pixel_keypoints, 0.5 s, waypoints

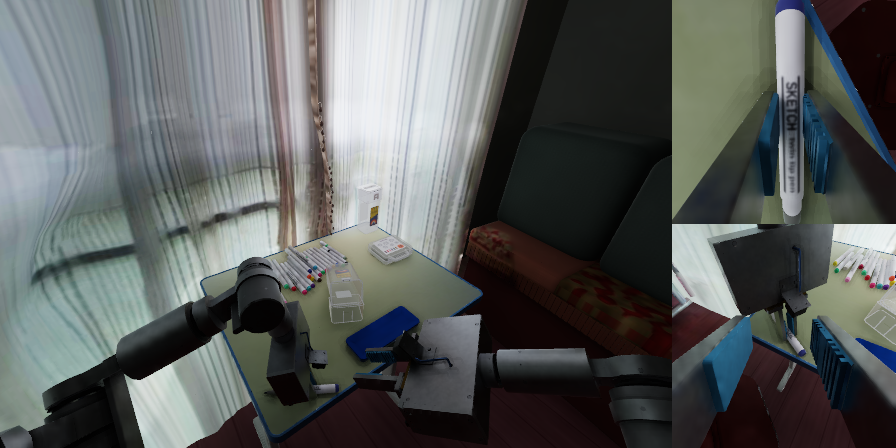R 52 219 442, -75 28 60, 45 -45 77, 37. L -52 322 573, 22 83 51, 7 51 -86, 13. Base. Camera 580, 0 -87 -50

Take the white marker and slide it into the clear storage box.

R611716500527736504539694496 L454665458472733472472717454 B500500500
